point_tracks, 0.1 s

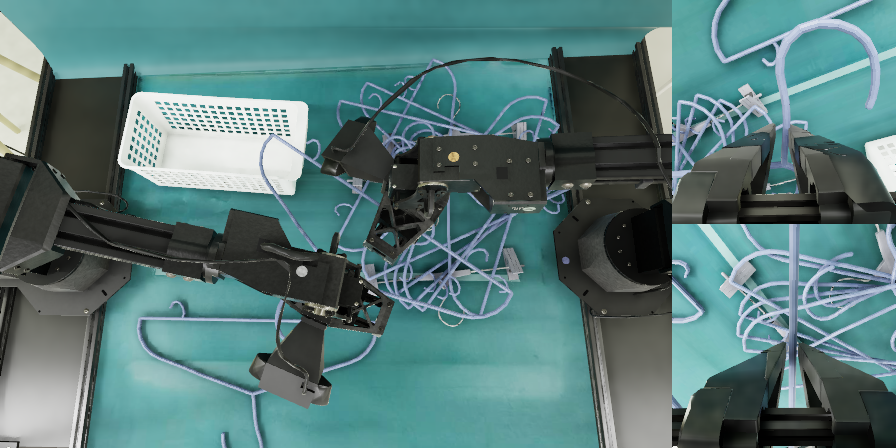R 97 -3 633, 1 25 97, 58 -79 20, 3. L -9 102 604, 0 24 97, -93 -37 9, 4. Camera 799, -1 -26 -97
0: (418.3, 195.2, 0.517)
1: (399.9, 228.3, 0.631)
2: (408.7, 215.6, 0.635)
10: (328.0, 290.0, 0.488)
11: (321.4, 295.4, 0.606)
12: (337.4, 302.0, 0.603)

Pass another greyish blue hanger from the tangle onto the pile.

0: (418.3, 195.2, 0.517)
1: (400.4, 227.5, 0.631)
2: (408.1, 216.4, 0.635)
10: (328.0, 290.0, 0.488)
11: (322.6, 295.9, 0.606)
12: (336.2, 301.5, 0.604)
